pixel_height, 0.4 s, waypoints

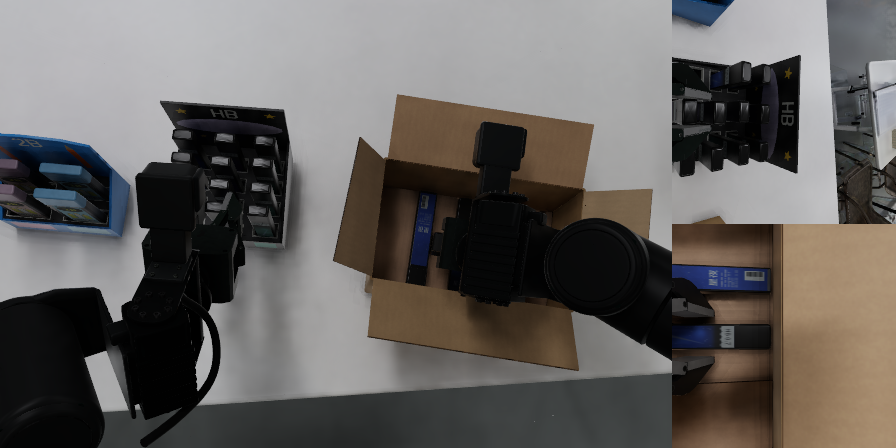R 157 782 159, 4 98 19, 99 0 -16, 35. L -124 665 177, 5 70 71, 100 0 -7, 22. Camera 803, 0 97 24, 100 0 0

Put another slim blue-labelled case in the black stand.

R461251020500500501475 L214209139500500500515
